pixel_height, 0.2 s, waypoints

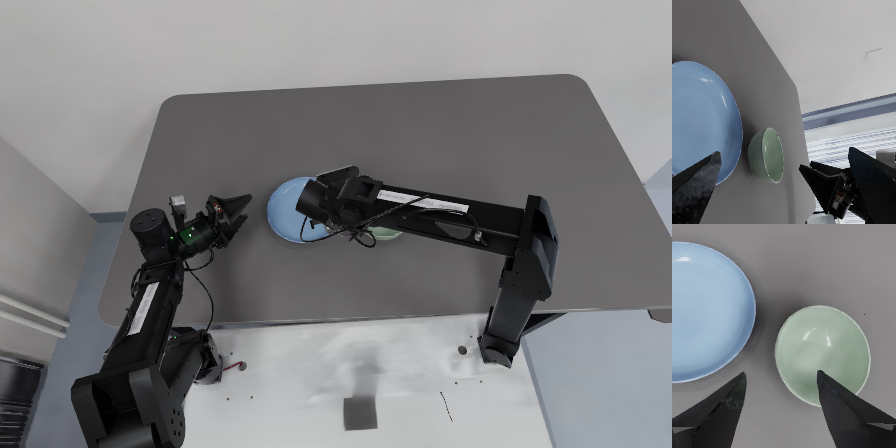R 25 688 412, 8 81 58, 97 -20 15, 50. L -205 658 401, 71 18 68, 32 -94 -8, 89. Camera 843, -2 88 48, 100 2 0

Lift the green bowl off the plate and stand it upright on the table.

done
